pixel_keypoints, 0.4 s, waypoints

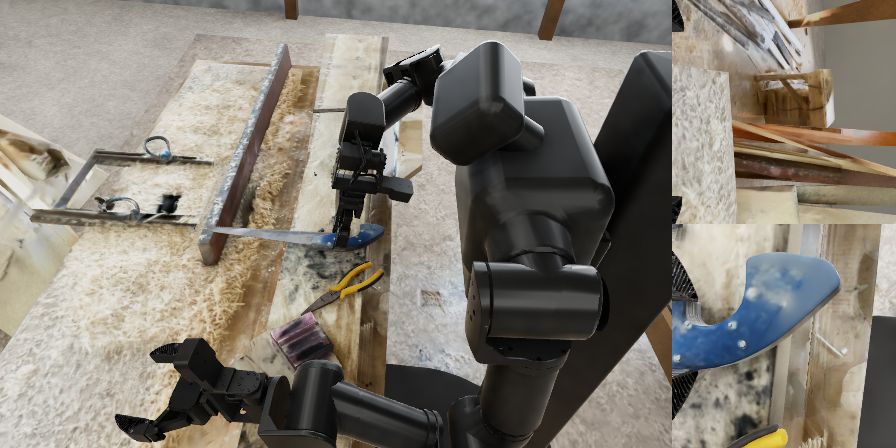R 6 35 1165, -18 68 71, 0 72 -69, 47. L -344 273 824, -94 3 33, 22 -69 69, 105. Camera 885, 0 -69 -72

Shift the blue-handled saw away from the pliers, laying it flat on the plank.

R513469499503503504504544493 L365732500334678521289768520
